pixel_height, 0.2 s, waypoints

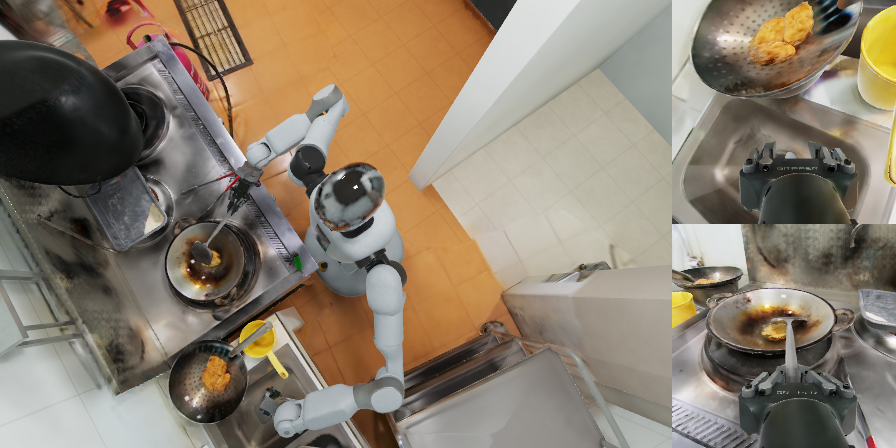R -455 1458 329, -52 52 -68, -80 -1 60, 17. L -295 1520 -419, -48 87 -1, 45 26 85, 50. Camera 1754, 0 98 19, 100 0 0

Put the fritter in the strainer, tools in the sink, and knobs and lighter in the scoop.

R227213332497501500483 L254390286491515506501
